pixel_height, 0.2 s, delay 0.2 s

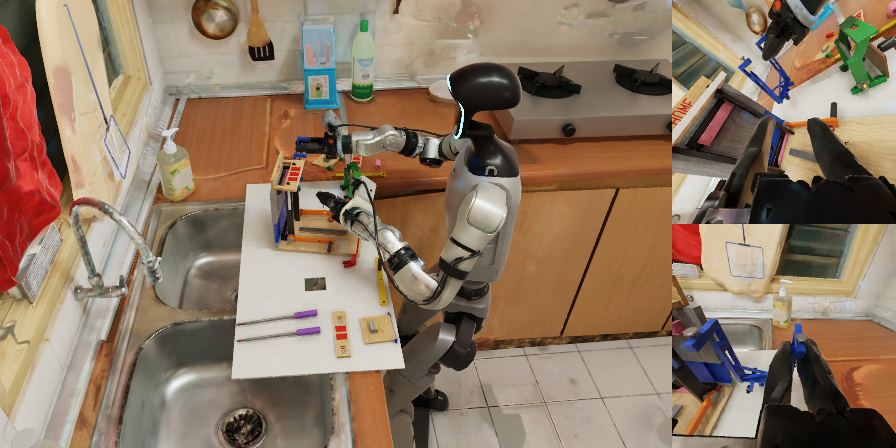R -88 777 1238, -99 11 7, 7 0 100, 6. L -15 816 1070, -48 24 84, 69 69 20, 35. Camera 919, 0 64 77, 100 0 0

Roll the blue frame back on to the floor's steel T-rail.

R309145159505486510494 L332197111513501487499
